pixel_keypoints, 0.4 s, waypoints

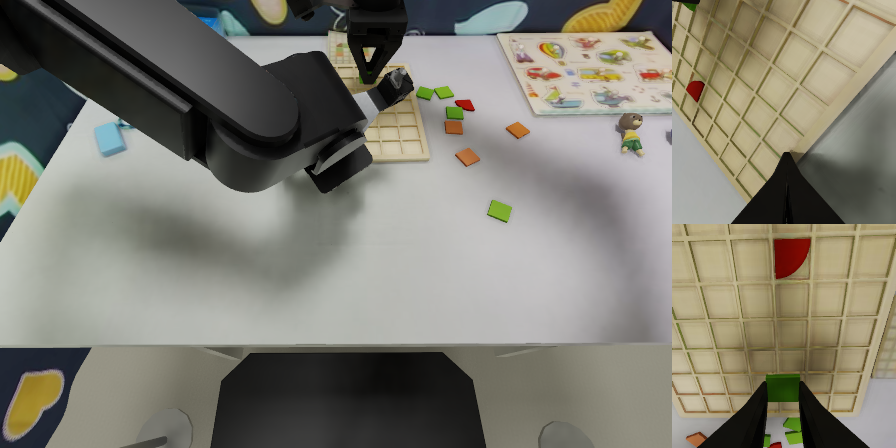R 47 -222 433, -1 50 86, -1 -86 50, 23. L -14 -94 398, 0 -5 100, 55 83 4, 0. Base. Camera 320, 0 -49 -87

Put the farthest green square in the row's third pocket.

R510135494507291498506267493 L482358513491404509482386509 B499500500
